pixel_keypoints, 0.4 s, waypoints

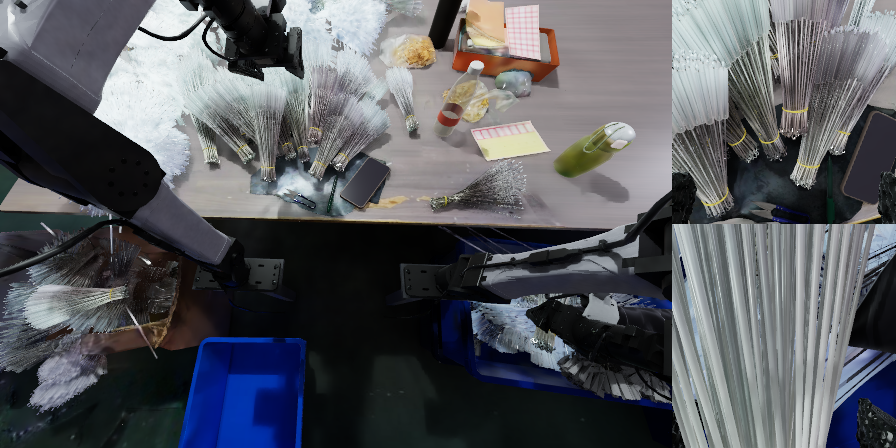R 484 228 520, 3 19 98, 83 54 -13, 73. L -111 -299 447, 26 0 97, 96 13 -25, 89. Camera 553, -2 -38 -92

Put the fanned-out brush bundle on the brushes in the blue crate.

R782676446696629459738671458 L404195497471273497419277499
